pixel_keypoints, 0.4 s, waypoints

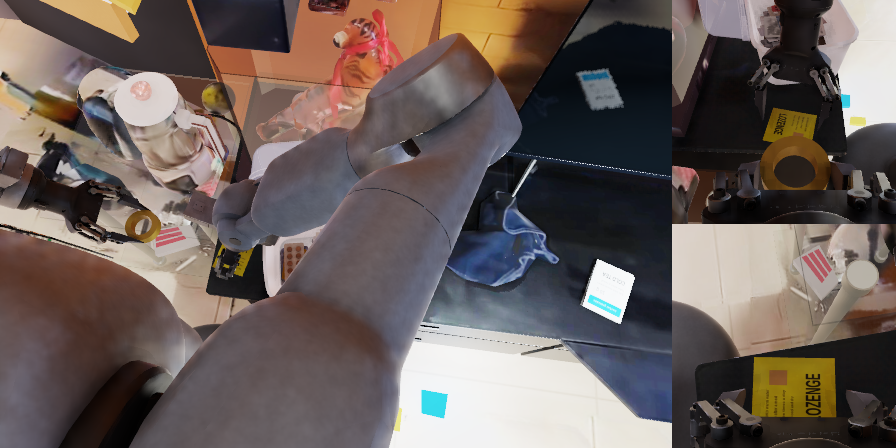R -216 60 933, -28 26 93, 30 -89 34, 87. L -356 3 819, 68 32 66, -9 93 -36, 60. Camera 908, 0 -36 -93

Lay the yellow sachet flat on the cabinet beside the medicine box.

R401524492387580492407507495 L238468499302530502312475499
